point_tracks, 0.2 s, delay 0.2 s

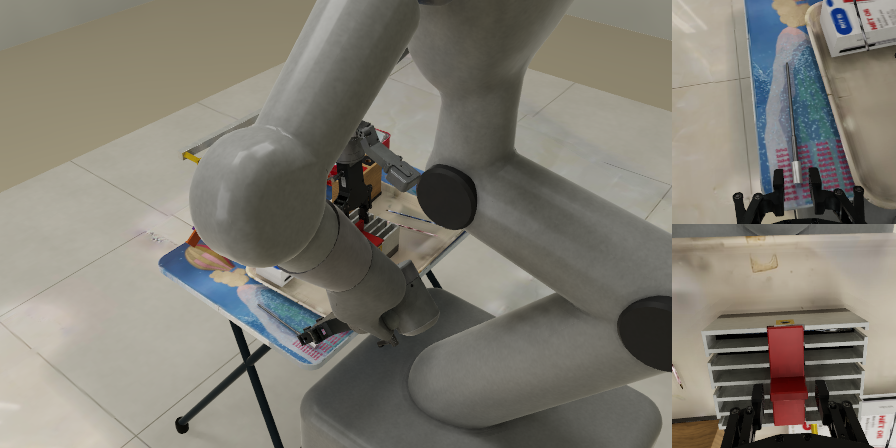R 36 -4 1280, 10 84 53, -61 48 -63, 43. L -30 167 1111, -49 26 83, 71 -43 56, 21. Camera 860, 0 -80 -61
0: (349.5, 164.7, 1.216)
1: (365.4, 213.7, 1.300)
2: (345.4, 229.9, 1.260)
10: (355.3, 315.7, 1.011)
11: (326.4, 320.7, 1.122)
12: (308.0, 333.6, 1.099)

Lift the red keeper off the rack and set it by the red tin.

0: (350.6, 169.9, 1.221)
1: (360.1, 223.8, 1.292)
2: (353.8, 229.0, 1.279)
10: (355.4, 315.5, 1.011)
11: (326.7, 320.3, 1.123)
12: (307.7, 333.6, 1.099)
